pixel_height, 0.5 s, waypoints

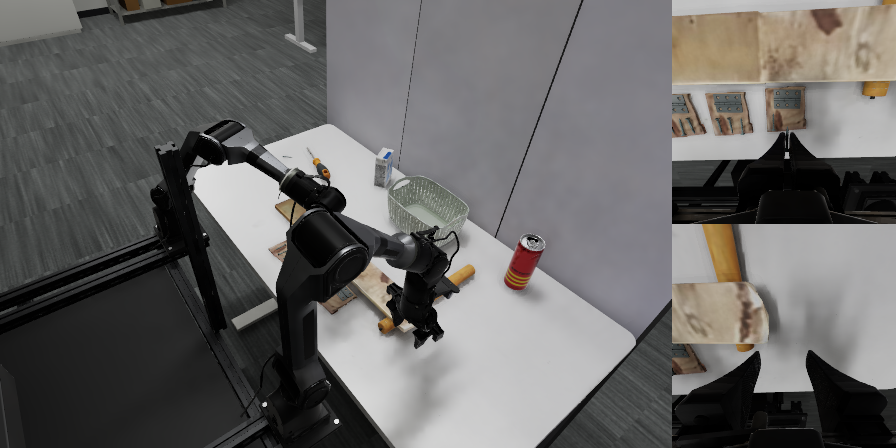R 158 767 523, -1 100 0, 57 1 -82, 56. L -12 765 657, 1 100 -1, 57 -1 -82, 4. Camera 840, 0 67 74, 100 -1 0

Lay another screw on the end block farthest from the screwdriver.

R410331073500500500499 L328295021500500501496
